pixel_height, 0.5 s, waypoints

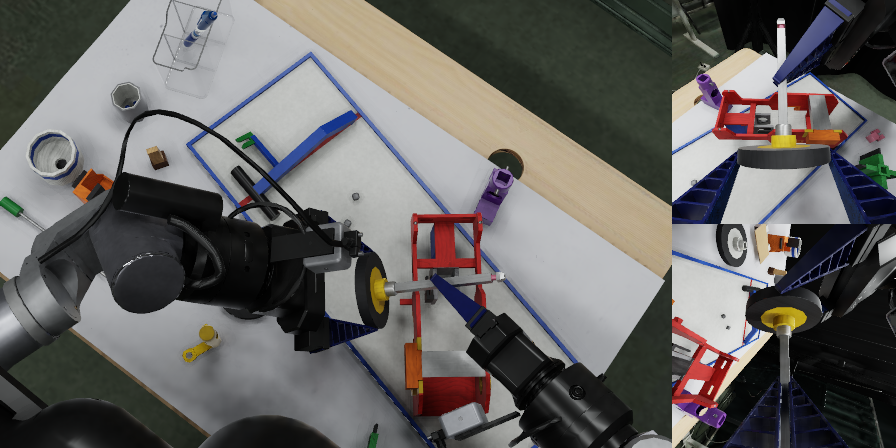R 110 999 182, -67 30 67, -35 -93 7, 9. L 35 1022 180, 83 56 -4, 1 -9 -100, 84. Camera 1197, 0 97 24, 100 0 0

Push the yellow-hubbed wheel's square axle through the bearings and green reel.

R439284199500500500515 L369290175500500500460
